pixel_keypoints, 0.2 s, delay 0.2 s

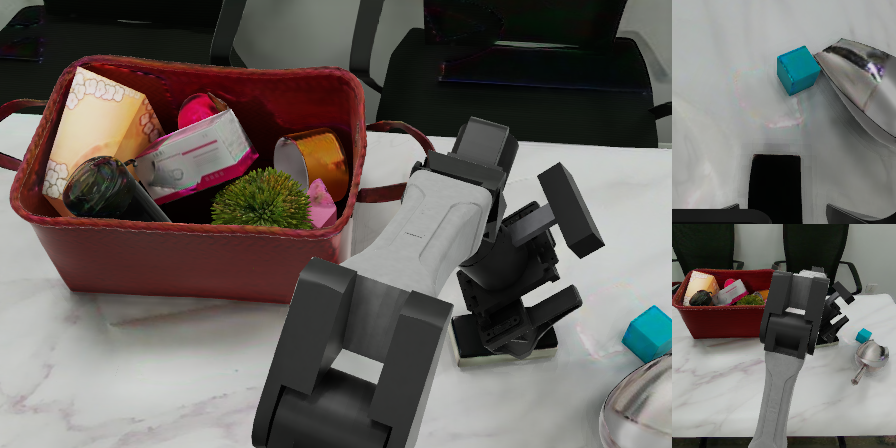R 182 102 894, 63 46 63, 14 73 -67, 74. Camera 805, 0 -64 -77

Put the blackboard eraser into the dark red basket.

R608589527660602523683710526
